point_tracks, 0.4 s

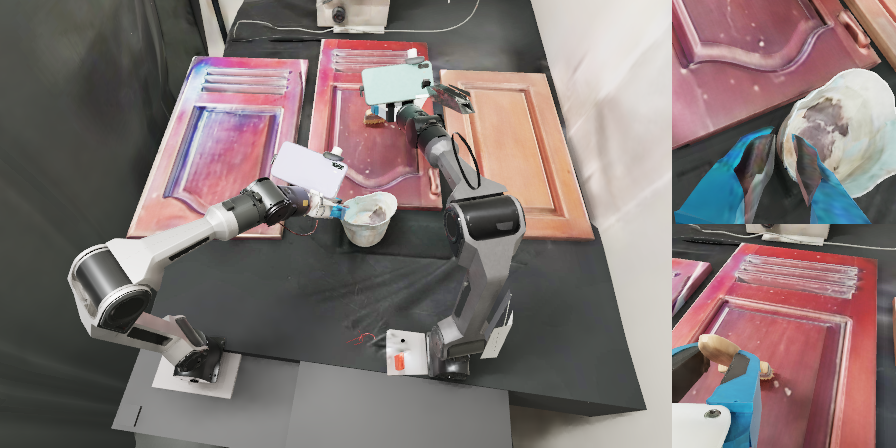R 122 -316 996, -13 -49 86, 99 -14 6, 25. L 17 -44 917, 46 -4 89, 84 34 -42, 8. Camera 883, -1 -48 -88
0: (394.8, 113.8, 0.892)
1: (374.3, 103.5, 0.994)
2: (391.4, 101.4, 0.997)
10: (318.0, 205.2, 0.811)
11: (347.9, 207.5, 0.911)
12: (338.1, 203.7, 0.923)

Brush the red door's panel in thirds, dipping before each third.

0: (394.8, 122.1, 0.883)
1: (378.6, 112.4, 0.988)
2: (386.2, 111.4, 0.989)
10: (318.0, 205.2, 0.811)
11: (347.7, 207.3, 0.912)
12: (338.4, 203.8, 0.923)
